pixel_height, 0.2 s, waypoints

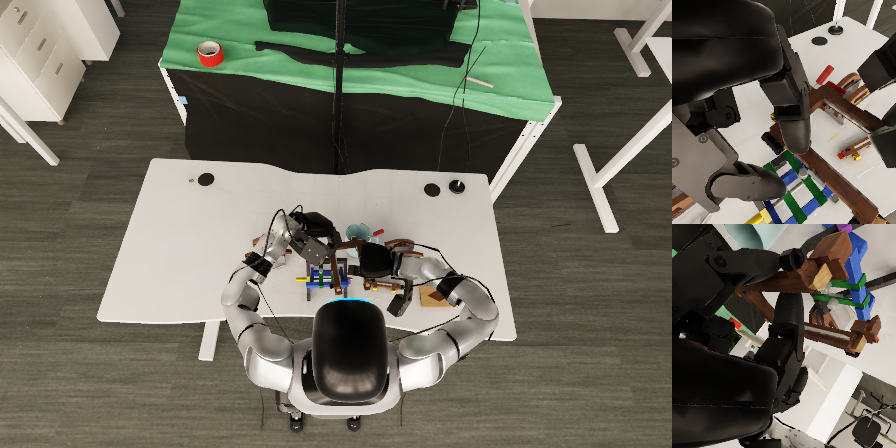R 97 954 408, -18 90 40, -98 -13 -16, 16, tips 4 72 129, 2 96 125, -44 44 62. L -12 919 428, 8 94 -34, -88 -9 -47, 23, tips 17 -66 129, 16 -93 132, -33 -36 59. Camera 1129, 2 87 50, 100 -2 0

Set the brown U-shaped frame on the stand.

R362267179499483501484t500500500 L323256211500500500507t500499500i500501500
